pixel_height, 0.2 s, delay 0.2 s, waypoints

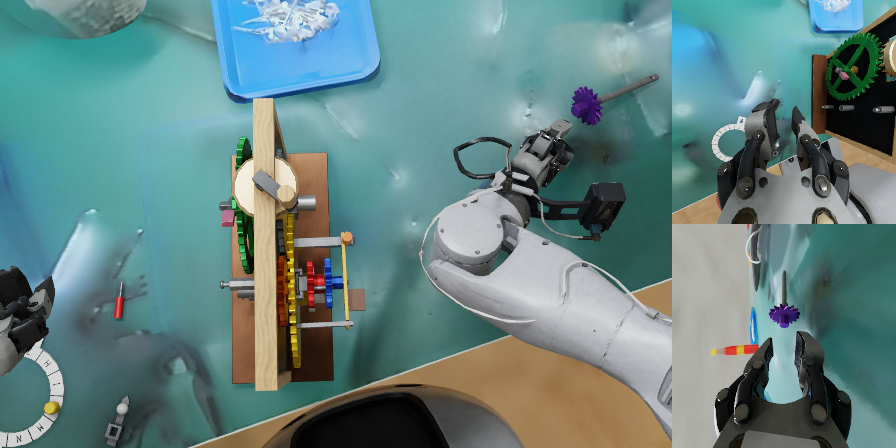R 304 896 286, 63 33 70, 1 90 -43, 29. L -310 715 61, 18 76 63, 97 -25 3, 15. Camera 946, 0 98 18, 100 0 0

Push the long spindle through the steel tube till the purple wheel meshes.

R567126041500501500501 L036290232500500500501
